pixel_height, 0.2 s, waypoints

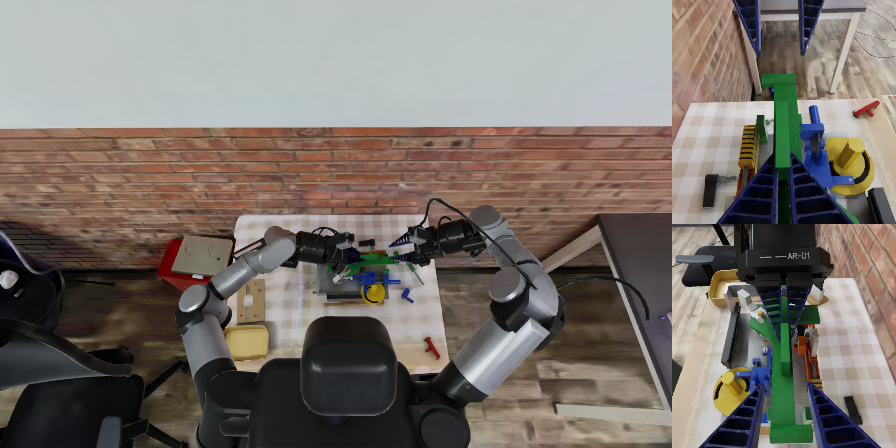R 173 972 390, -85 53 -1, -2 -1 100, 38. L 86 1019 389, 90 44 2, 1 1 -100, 10. Camera 1296, 0 89 45, 100 0 0

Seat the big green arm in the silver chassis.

R392252324500500500501 L362259265500500500490
